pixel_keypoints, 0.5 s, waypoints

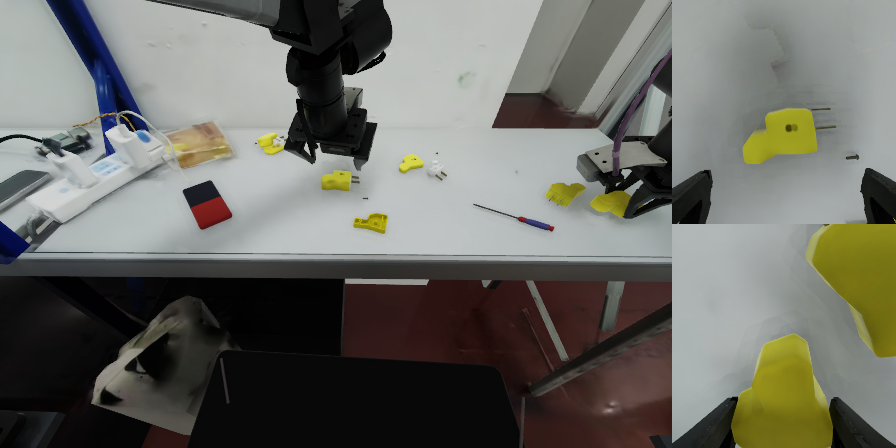R 472 -38 454, 4 66 75, 6 -75 65, 46. L -1 -109 472, 13 40 91, 96 18 -22, 79. Camera 338, -2 -69 -72

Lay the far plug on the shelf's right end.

R853379495800498491778463482 L486332513522420513470408504
